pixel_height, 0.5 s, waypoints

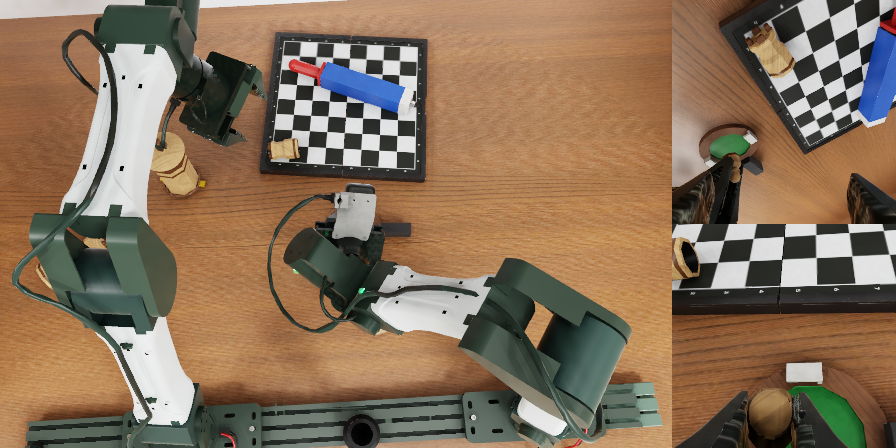R 2 837 303, -5 59 81, 99 13 -3, 23. L -133 703 407, 41 90 13, 43 -32 84, 64. Camera 895, -1 94 33, 100 1 0

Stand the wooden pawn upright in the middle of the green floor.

R353223037503500489477 L276123135467458480499
